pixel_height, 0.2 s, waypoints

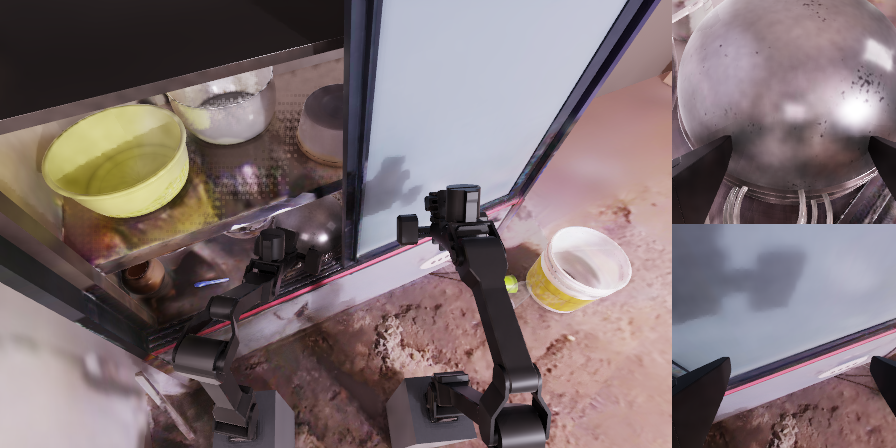R 212 656 465, -7 66 75, 100 1 8, 86. L -117 854 522, 26 56 79, 95 1 -32, 86. Camera 932, -1 82 57, 100 1 0

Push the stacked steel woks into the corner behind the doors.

R431220276 L299242079502501498500
